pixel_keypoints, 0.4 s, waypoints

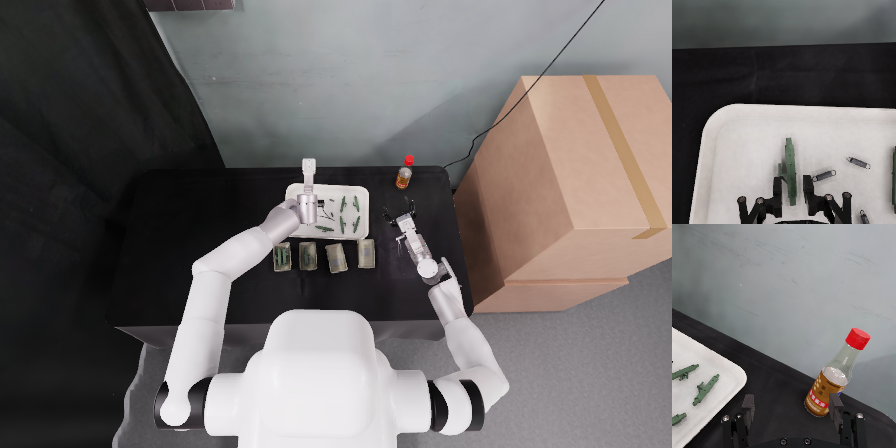R 202 -62 1225, -30 -81 51, 89 -43 -17, 71. L -88 -78 1319, -2 -14 99, 100 -2 2, 20. Camera 1184, 1 -45 -90

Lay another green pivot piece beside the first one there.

L474477514482471513469473513
